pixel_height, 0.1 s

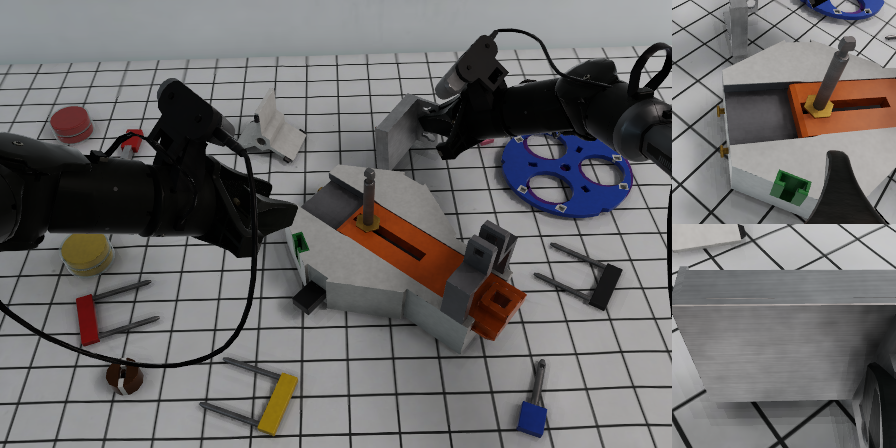R 110 524 602, -68 54 50, 57 -4 82, 4. L -67 416 368, 71 55 44, 61 -15 -78, 35. Camera 581, -2 77 63, 100 2 0

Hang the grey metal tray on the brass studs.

R435096103511500480496 L273203165500500500501
